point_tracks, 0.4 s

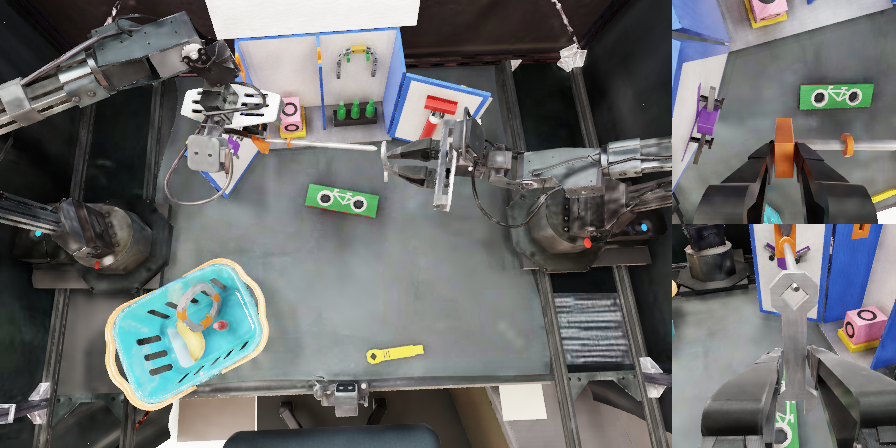R 95 -108 646, -97 -11 23, 17 -95 25, 14. L -134 -152 642, 17 28 94, 97 12 -21, 14. Camera 814, -1 -25 -97
0: (463.7, 167.1, 0.619)
1: (389.7, 170.6, 0.642)
2: (392.4, 152.6, 0.651)
10: (226.6, 91.9, 0.529)
11: (267.2, 135.8, 0.638)
12: (249.0, 134.4, 0.646)

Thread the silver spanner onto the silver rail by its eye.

0: (447.6, 165.8, 0.624)
1: (375.3, 165.9, 0.649)
2: (376.9, 155.4, 0.654)
10: (226.5, 91.8, 0.529)
11: (263.4, 135.5, 0.640)
12: (252.6, 134.6, 0.644)
